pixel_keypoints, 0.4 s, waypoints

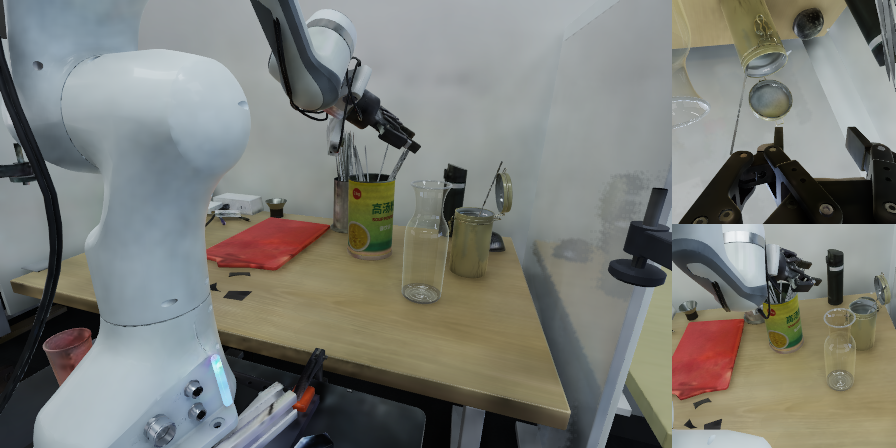R 172 -185 789, 84 43 34, -1 -61 79, 60. Camera 386, 0 -95 -31

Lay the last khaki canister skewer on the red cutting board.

R599321416630403413636378399
